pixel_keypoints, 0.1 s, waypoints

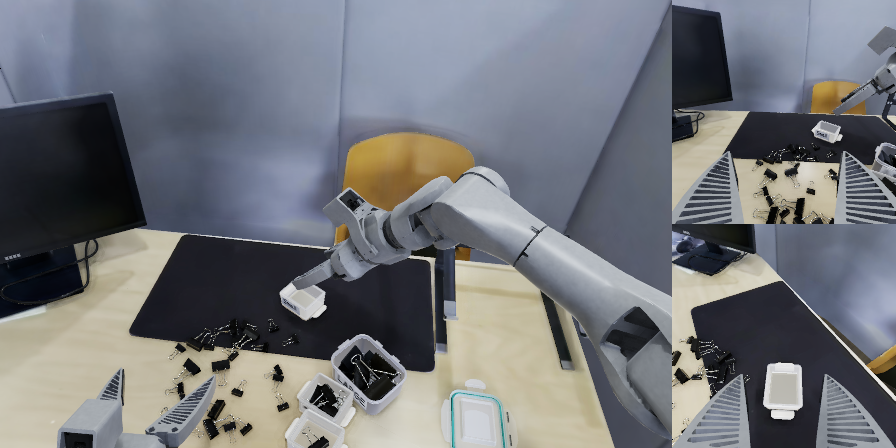R -40 85 923, -55 31 78, 59 -52 62, 88. L -236 218 673, 7 -34 94, 100 6 -5, 119. Camera 800, 3 -76 -65

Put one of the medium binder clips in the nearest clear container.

R530535489469578487509534493 L291833500378739500285728500
